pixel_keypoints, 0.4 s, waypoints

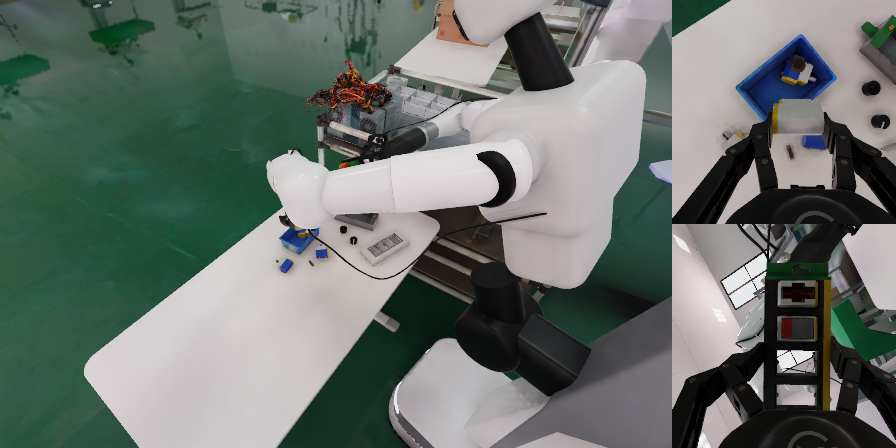R 85 -176 1014, -81 46 -38, 34 88 34, 64. L -125 0 1183, -1 30 95, 95 -28 10, 48. Camera 997, 0 -70 -71

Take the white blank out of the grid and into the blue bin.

R558391500527396501533428495 L462483536468502530453502529
